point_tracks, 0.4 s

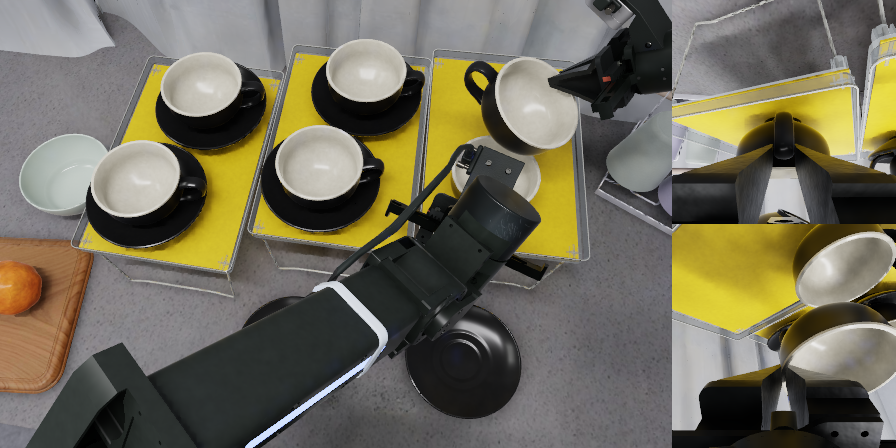R 249 -158 595, -65 -4 76, -63 59 -51, 3. L 160 -6 629, 36 -29 89, -88 -43 22, 17. Camera 752, -2 -43 -90
0: (683.9, 60.4, 0.504)
1: (564.9, 76.6, 0.601)
2: (556.0, 86.1, 0.589)
10: (456.3, 254.1, 0.522)
11: (458.0, 212.5, 0.633)
12: (487.5, 225.9, 0.625)

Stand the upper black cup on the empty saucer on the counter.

0: (769.0, 97.4, 0.456)
1: (618.7, 124.4, 0.545)
2: (616.7, 138.4, 0.535)
10: (396.7, 242.2, 0.510)
11: (433.6, 196.2, 0.607)
12: (449.1, 204.8, 0.601)
